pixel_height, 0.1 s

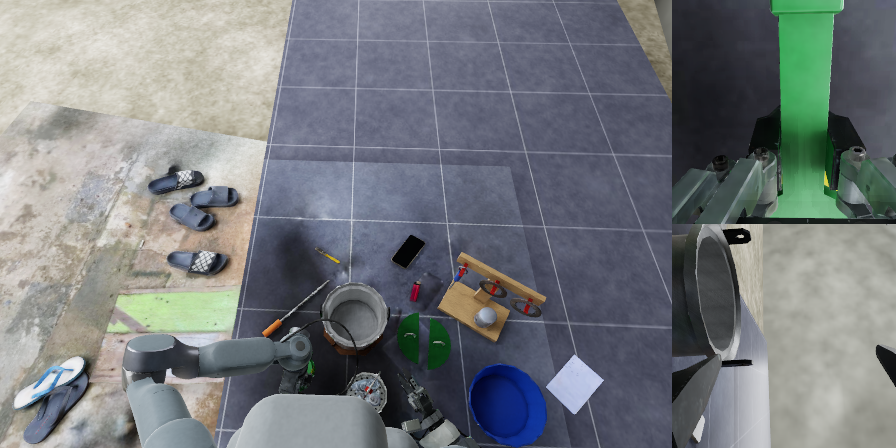R 166 1134 162, -53 0 85, 0 -100 0, 94. L -142 1347 142, -5 98 -21, -98 0 22, 20. Camera 1434, -1 87 49, 100 1 0

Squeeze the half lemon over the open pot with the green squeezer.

R401372300500500500501 L299388089500500500480
